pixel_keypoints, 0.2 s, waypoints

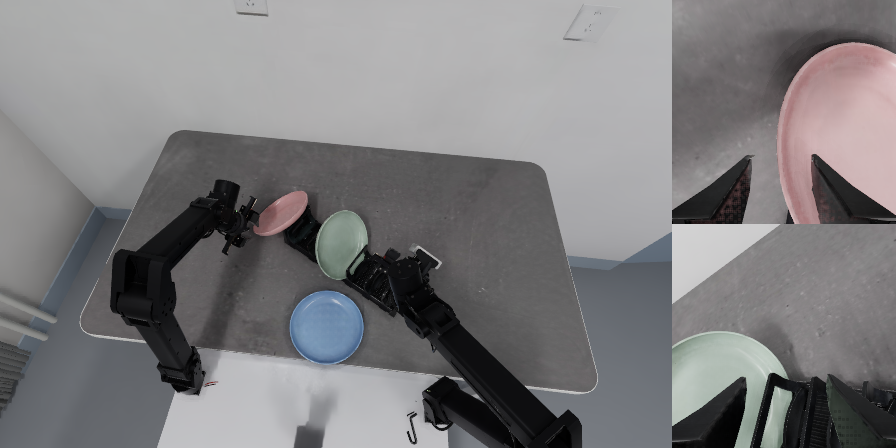R 150 80 870, -1 -46 89, 80 53 28, 46. L -240 21 1030, 25 22 94, 47 -88 8, 33. Camera 978, 2 -52 -85

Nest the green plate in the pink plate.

R570594499550537498572559500 L398500511422504510414524510
